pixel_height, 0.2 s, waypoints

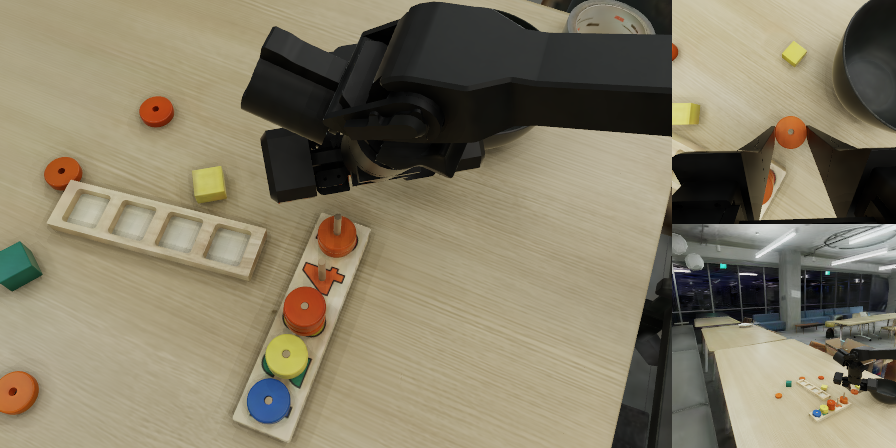R 23 498 318, -8 89 44, 98 0 19, 33. Camera 549, -1 89 45, 100 1 0

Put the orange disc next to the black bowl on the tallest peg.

R361160067500497500494
